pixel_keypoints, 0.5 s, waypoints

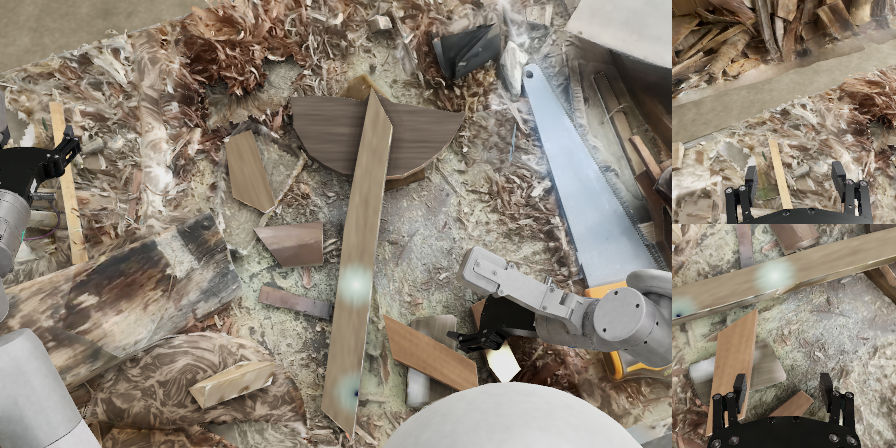R 171 109 1058, -56 0 83, 36 -90 25, 70. L -364 -105 998, -3 -65 76, 100 0 4, 71. Camera 1162, 0 -26 -97

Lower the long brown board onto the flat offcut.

R773533489686591488699487489
